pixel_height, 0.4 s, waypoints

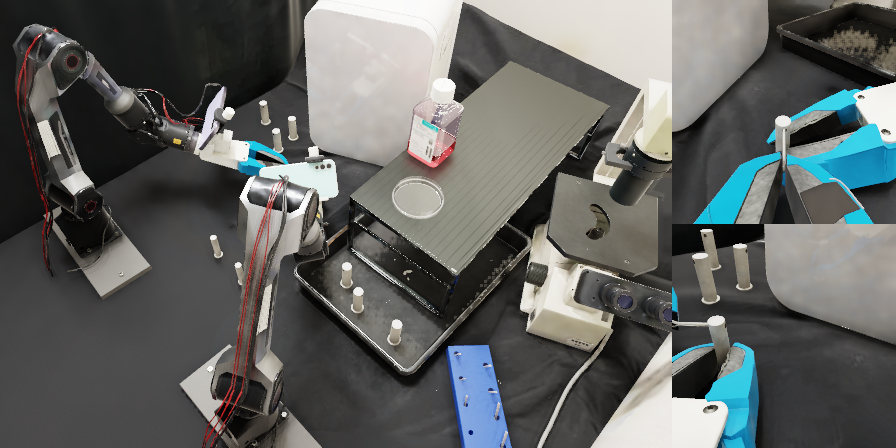R -77 885 829, -6 37 93, 100 1 6, 11. L -117 845 826, 91 41 -1, 0 -2 -100, 1. Camera 904, 0 79 62, 100 0 0

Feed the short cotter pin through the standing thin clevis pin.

R303179018500500499489 L285168062497482514499
